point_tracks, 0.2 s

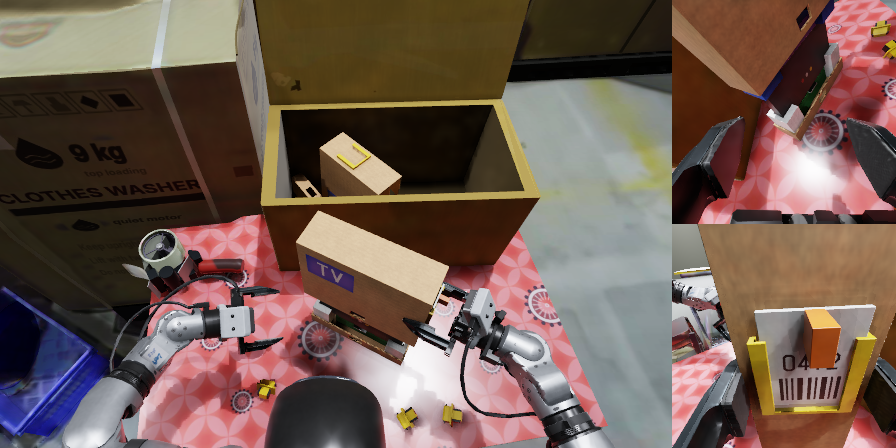R 137 129 675, -88 -39 29, 48 -71 51, 72. L -112 169 759, 88 -2 47, 11 98 -16, 79. Camera 899, 0 -55 -83
0: (490.7, 336.7, 0.640)
1: (407.9, 326.1, 0.651)
2: (429.2, 280.7, 0.699)
10: (209.0, 324.3, 0.702)
11: (278.0, 342.7, 0.751)
12: (273.3, 288.5, 0.767)

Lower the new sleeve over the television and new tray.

0: (490.4, 335.8, 0.642)
1: (413.1, 314.2, 0.662)
2: (425.0, 288.9, 0.687)
10: (209.0, 324.3, 0.702)
11: (278.0, 343.1, 0.750)
12: (273.2, 288.3, 0.767)
